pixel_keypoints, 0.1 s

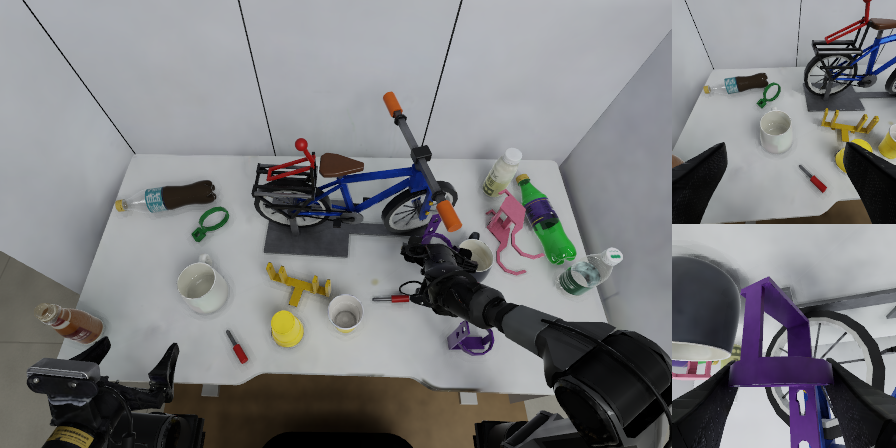R 209 50 807, 17 -25 95, -96 -25 10, 72. L -293 186 565, 9 -52 85, 100 7 -7, 100. Camera 850, -1 -49 -87

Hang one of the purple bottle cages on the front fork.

R606558511619535509582523509
